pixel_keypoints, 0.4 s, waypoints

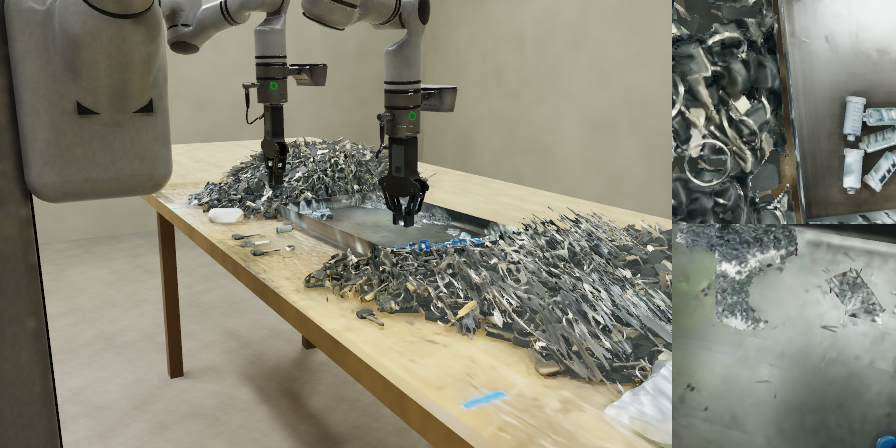R 111 -9 1057, 4 96 28, 67 19 -72, 17. L -115 -89 1214, 0 97 24, 43 22 -87, 21. Camera 298, 0 -97 -25

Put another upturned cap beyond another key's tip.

R562374498558480495570484501 L438335500445433498436428502
